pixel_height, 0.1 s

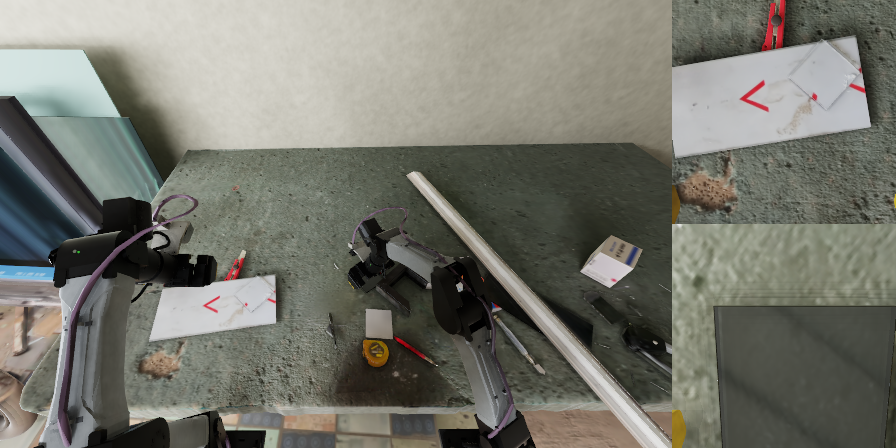R 96 795 548, -18 96 21, 79 2 61, 94. L -333 502 358, -3 86 51, 100 3 1, 94. Camera 822, -1 71 71, 100 1 0

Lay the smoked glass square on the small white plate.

R368277013501503498500
